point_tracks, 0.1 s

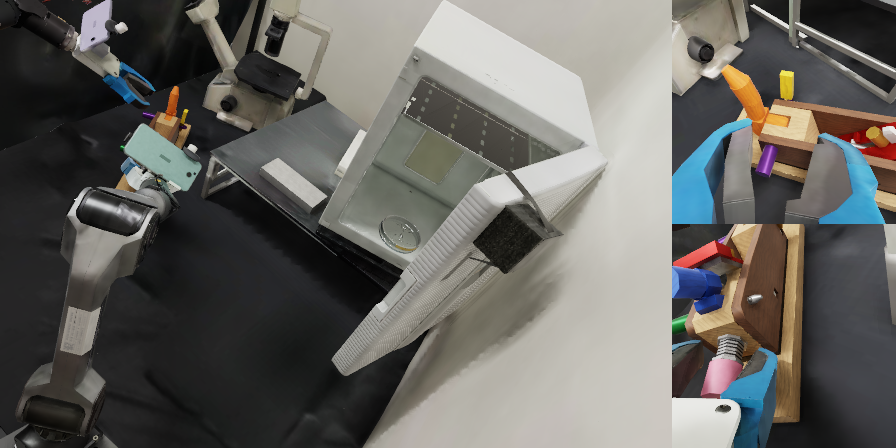R -466 -120 1091, -39 -31 87, 70 52 50, 49. L -480 -321 1158, 59 38 72, 24 77 -60, 45. Camera 867, 37 -66 -66
0: (142.5, 185.5, 0.987)
1: (127.9, 165.3, 1.074)
2: (154.3, 181.9, 1.109)
10: (102.0, 68.4, 1.073)
11: (146.9, 105.6, 1.139)
12: (147.2, 90.2, 1.178)

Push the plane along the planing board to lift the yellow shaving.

0: (143.1, 183.4, 0.988)
1: (128.2, 162.6, 1.074)
2: (154.8, 179.4, 1.110)
10: (102.0, 68.4, 1.073)
11: (146.9, 105.7, 1.139)
12: (147.2, 90.1, 1.178)
